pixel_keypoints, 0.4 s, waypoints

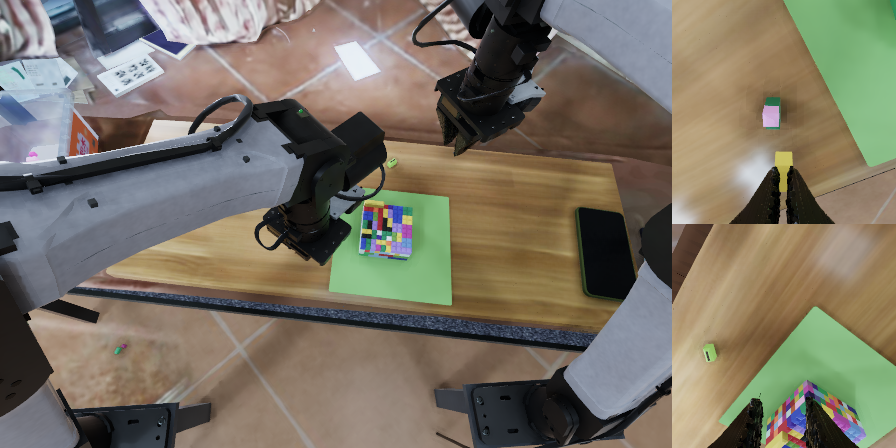R 178 -120 518, -3 42 91, 50 79 -35, 24. L -42 36 533, -5 42 91, 80 56 -22, 6. Camera 550, 3 -41 -91

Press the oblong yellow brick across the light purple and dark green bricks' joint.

R654284499610364500628395500 L470484530476540526467530523
